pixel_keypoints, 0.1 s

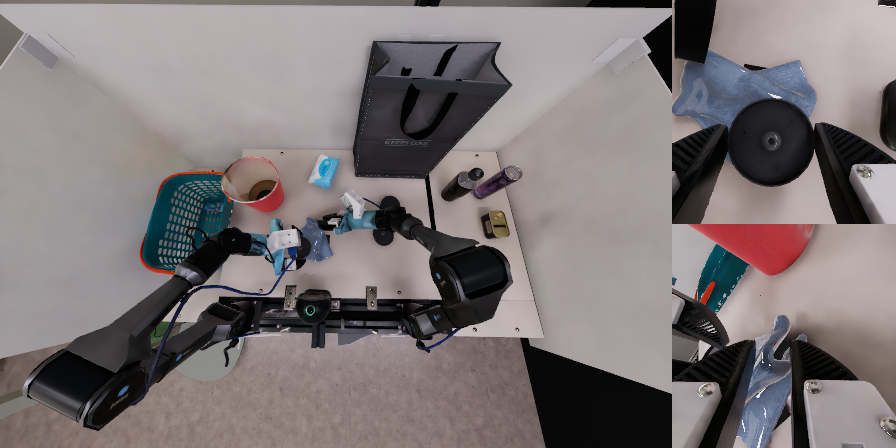R -43 -9 658, -88 2 47, 42 -41 81, 29. L -120 78 625, 54 16 83, 15 95 -28, 72. Camera 690, 0 -28 -96

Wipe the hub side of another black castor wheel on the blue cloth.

R520495511486500517491494504 L437531514467552517464519508
